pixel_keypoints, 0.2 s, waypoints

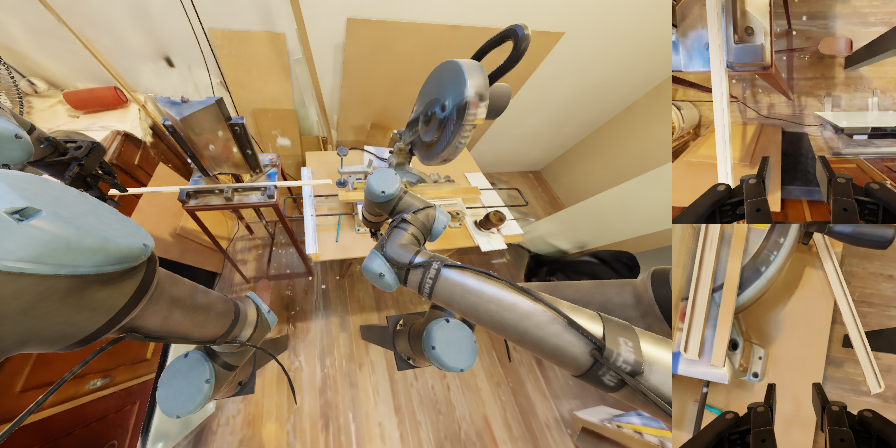R 131 25 695, 12 37 92, 29 88 -39, 36. L -661 -83 571, 0 47 88, 11 88 -47, 46. Camera 753, 6 -47 -88

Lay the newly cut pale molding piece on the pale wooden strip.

R526531476527526482537550478 L235416500279475496290444504
